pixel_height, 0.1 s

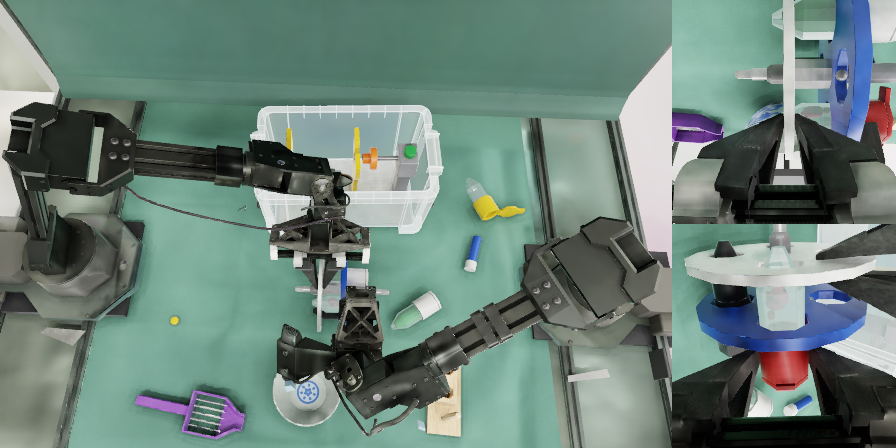R 45 820 209, -1 69 72, 3 -72 69, 36. L -15 802 252, -1 91 -41, 100 0 -3, 6. Camera 924, 1 92 40, 100 -1 0

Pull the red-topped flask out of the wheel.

R361305098500501498464 L321277123500500500494
